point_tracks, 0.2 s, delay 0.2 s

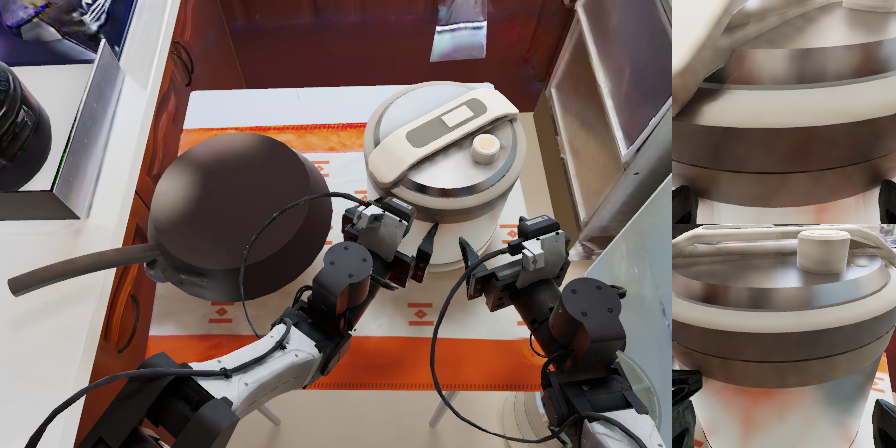R 217 17 706, -31 -73 61, 94 -32 10, 88. L 100 -9 754, 54 -66 52, 84 44 -31, 87. Camera 852, -7 -49 -87
0: (543.7, 308.9, 0.633)
1: (458.7, 248.9, 0.701)
2: (530.6, 223.9, 0.712)
10: (362.9, 276.3, 0.691)
11: (437.9, 233.8, 0.737)
12: (373.1, 201.9, 0.770)

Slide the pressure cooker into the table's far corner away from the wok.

0: (543.7, 308.9, 0.633)
1: (458.5, 249.0, 0.701)
2: (530.7, 223.8, 0.712)
10: (364.4, 263.8, 0.676)
11: (442.5, 216.3, 0.713)
12: (374.6, 184.6, 0.748)
